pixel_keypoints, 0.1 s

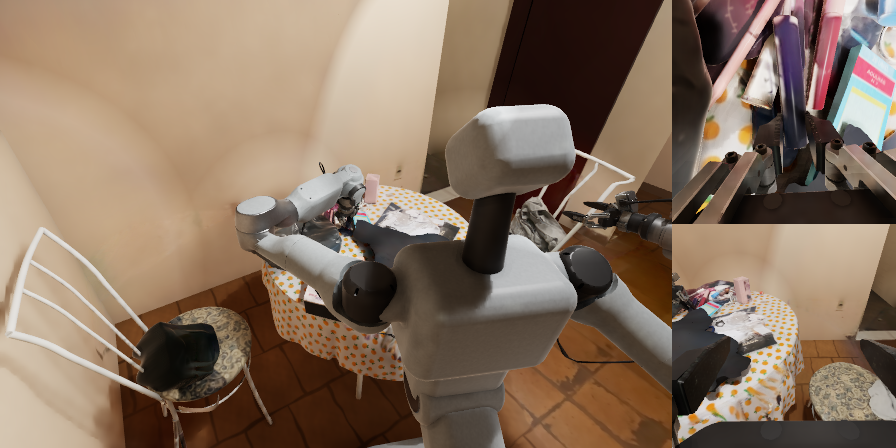R 680 -47 1003, -48 -30 83, 87 -29 40, 100. L 41 1 1350, 2 48 88, 82 -51 26, 18. Camera 821, -1 -81 -59

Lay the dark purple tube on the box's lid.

L511473495513496494509499497
